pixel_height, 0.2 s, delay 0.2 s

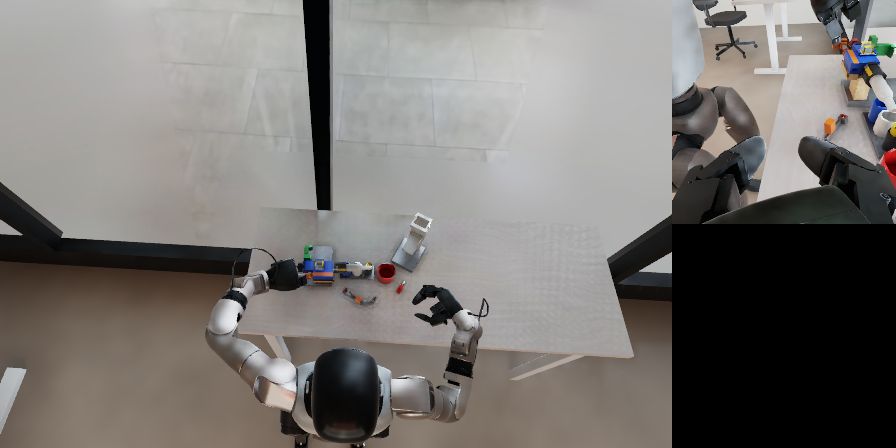R 230 1094 335, -92 38 -8, -6 7 100, 26, tips -12 65 128, -12 100 126, -47 42 59. L -133 1145 441, -1 92 39, 100 1 1, 15, tips 5 72 123, 6 94 129, 45 42 56. Camera 1254, 1 88 48, 100 -1 0

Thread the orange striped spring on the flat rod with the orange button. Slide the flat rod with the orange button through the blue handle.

R417309160500500500507t500500500i500500500 L295279110500501499485t500500500i500501500m500500500
